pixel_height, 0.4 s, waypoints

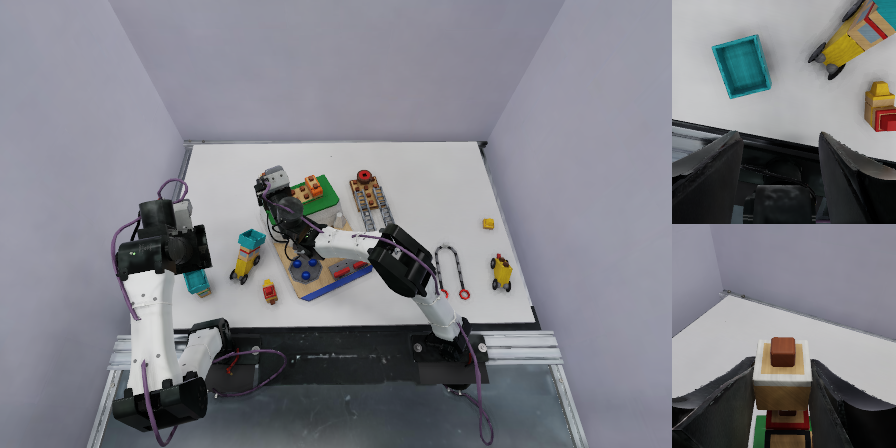R -184 728 575, -44 -15 88, 89 0 45, 31. L -333 747 334, -12 87 47, 97 0 25, 55. Camera 950, 1 86 51, 100 -1 0

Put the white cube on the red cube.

R267182214499501499486 L195263203500499500499
